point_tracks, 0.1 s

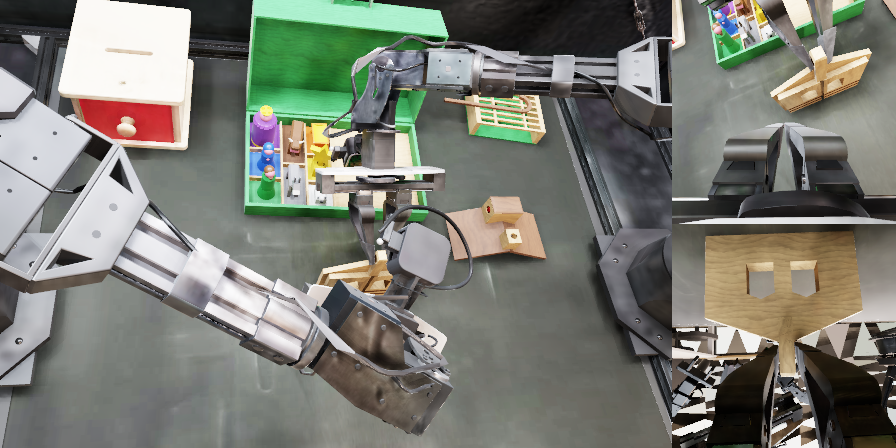R 50 38 686, -2 98 20, 97 -3 25, 12. L 9 87 636, -21 -21 95, 88 38 28, 0. Camera 700, 19 -47 -86
0: (381.6, 155.6, 0.662)
1: (365.1, 256.2, 0.682)
2: (390.4, 255.1, 0.690)
10: (374.1, 347.5, 0.521)
11: (352.1, 305.5, 0.638)
12: (336.4, 299.4, 0.633)

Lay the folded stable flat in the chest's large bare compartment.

0: (381.9, 155.7, 0.662)
1: (370.1, 256.1, 0.684)
2: (385.9, 255.4, 0.689)
10: (351.9, 315.0, 0.516)
11: (330.8, 292.7, 0.635)
12: (315.8, 284.0, 0.630)
